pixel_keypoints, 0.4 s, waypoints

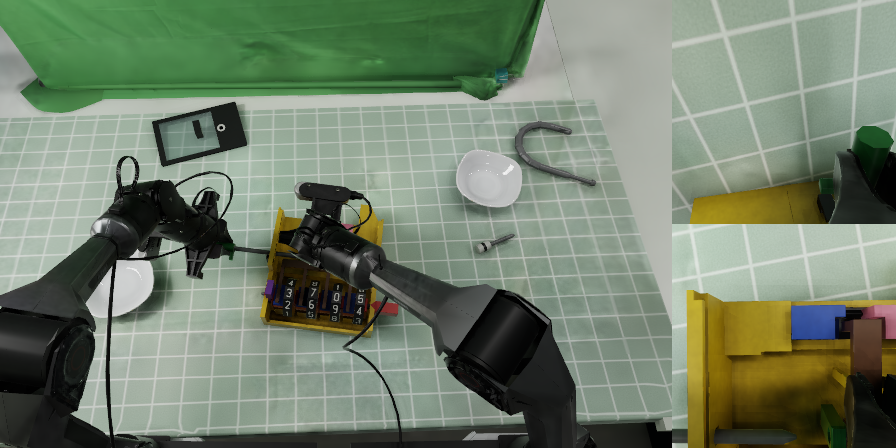R -16 33 857, 4 7 100, 99 12 -5, 15. L -202 39 864, 22 31 93, 13 -95 28, 16. Camera 860, 0 -44 -90

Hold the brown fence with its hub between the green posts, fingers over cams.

R486524500485528500497529500 L361505497394525496392542501
